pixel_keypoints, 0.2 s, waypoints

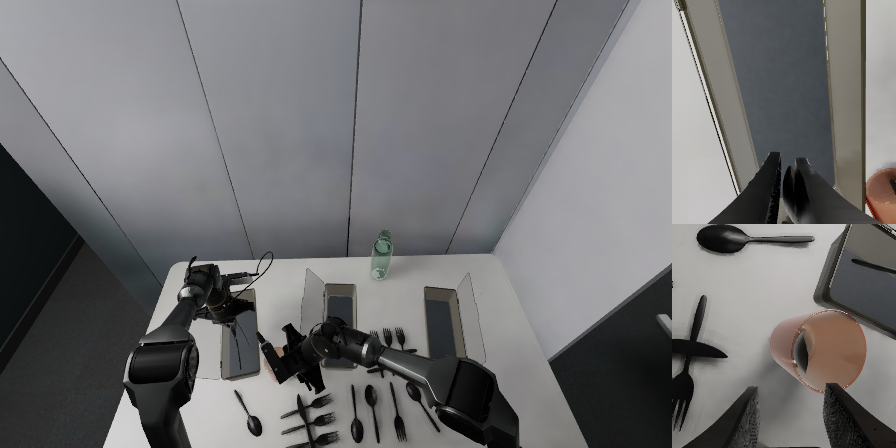R -107 348 798, -43 56 71, -52 -80 31, 35. L -296 282 922, 6 70 71, 99 -14 5, 5. Camera 976, 1 -68 -73

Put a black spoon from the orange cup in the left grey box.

R473689497460727497448691498 L383614501400647501394649501
